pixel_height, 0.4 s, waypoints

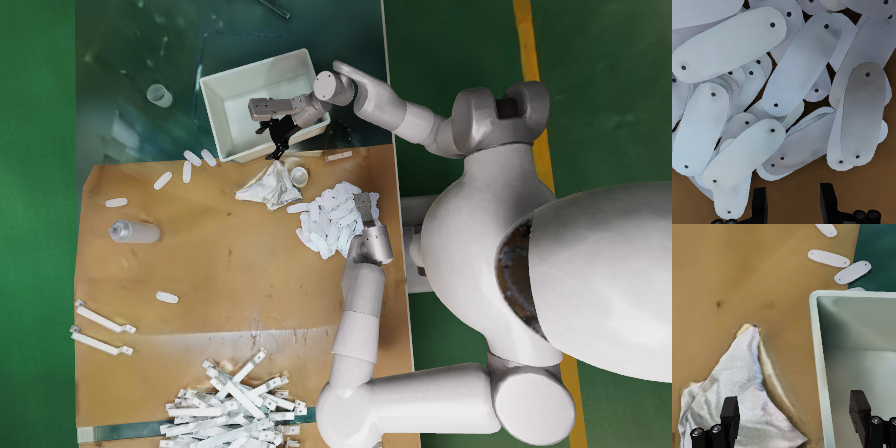R -194 790 275, -75 60 -28, -35 -1 94, 71. L 94 937 -4, -1 100 0, 98 1 22, 35. Camera 994, 0 100 7, 100 0 0

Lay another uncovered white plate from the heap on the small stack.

L378229068501506498499
